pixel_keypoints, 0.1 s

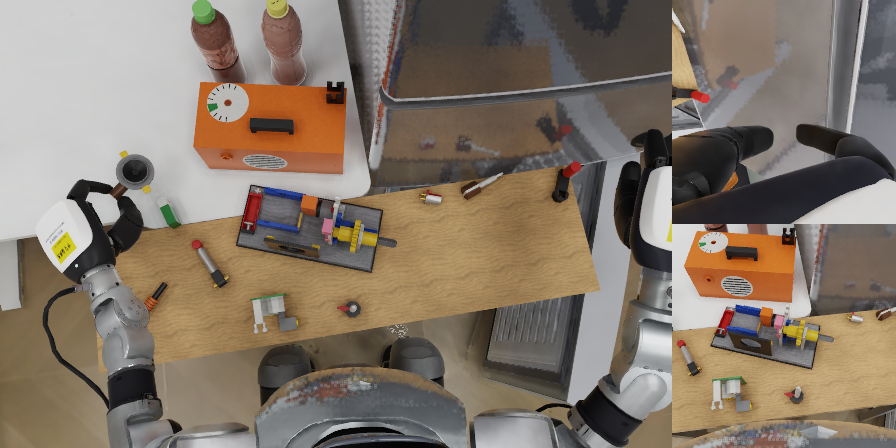R 374 -86 643, 1 -65 76, -3 -76 -65, 20, tips -19 105 186, -18 138 194, -18 100 111, -38 101 108, -57 106 101. L -364 -49 852, 21 -62 76, -76 -59 -27, 16, tips 10 105 187, 12 137 192, 12 102 112, 31 108 109, 49 113 101. Camera 891, 0 -21 -98

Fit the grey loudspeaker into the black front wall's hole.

R844489500791420503804374496t500501500i500500500m500500500r500500500l500500500 L246523477286446479296459477t500500500
